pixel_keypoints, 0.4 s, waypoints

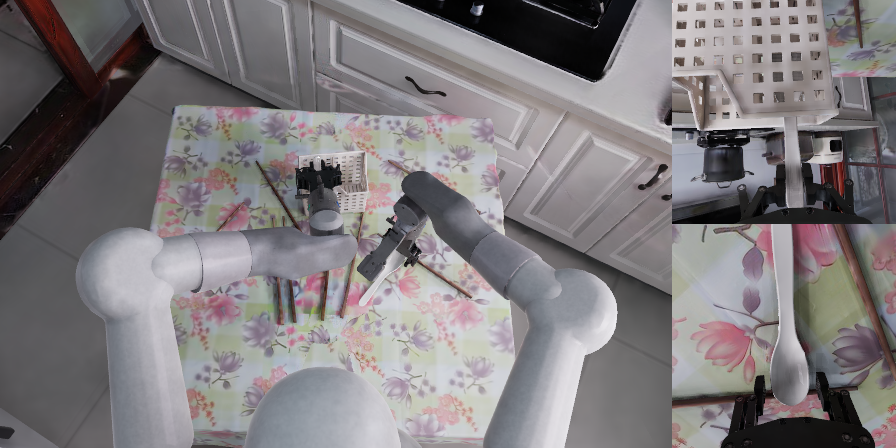R 142 69 1289, -5 44 89, -78 -58 24, 49. L -38 -117 1177, -9 -55 83, -99 10 -5, 16. Camera 1243, 1 -40 -92

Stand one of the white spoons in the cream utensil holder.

R570513504573558504551535503 L486468518477425517487424516
